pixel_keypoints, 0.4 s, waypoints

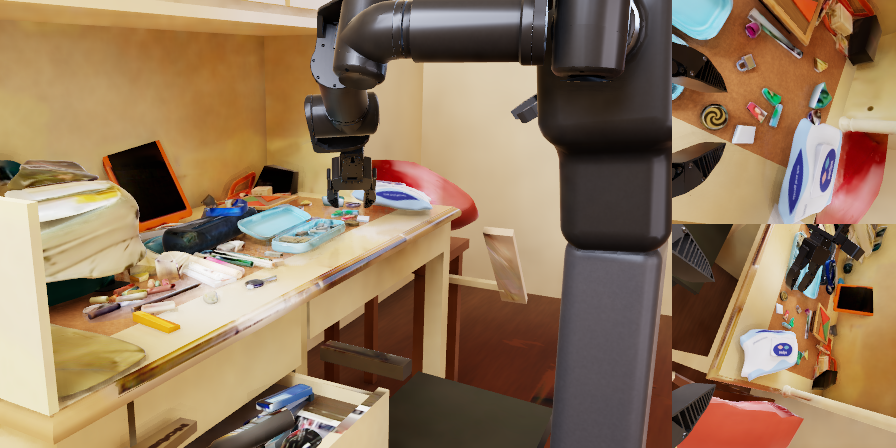R 404 -237 1566, -81 54 22, 11 -22 97, 94. L 34 -47 1497, 1 48 88, 100 0 -2, 52. Camera 528, 0 -97 -23

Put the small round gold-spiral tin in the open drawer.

R720302500678350498671344502 L516450521533491519498491519
